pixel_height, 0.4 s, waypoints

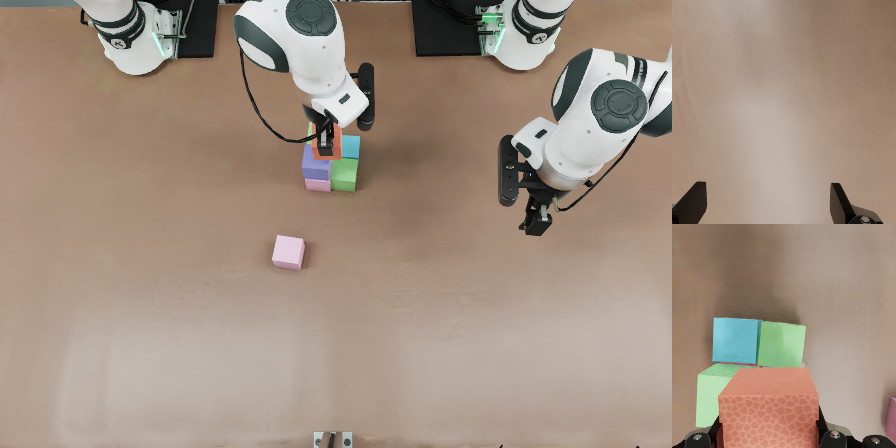R -28 831 483, 4 100 3, 0 3 -100, 59. L 366 842 328, 3 100 0, 12 0 99, 88. Camera 1034, -1 94 33, 100 1 0

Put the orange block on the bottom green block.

R336144185497503506460 L523209196501495503501
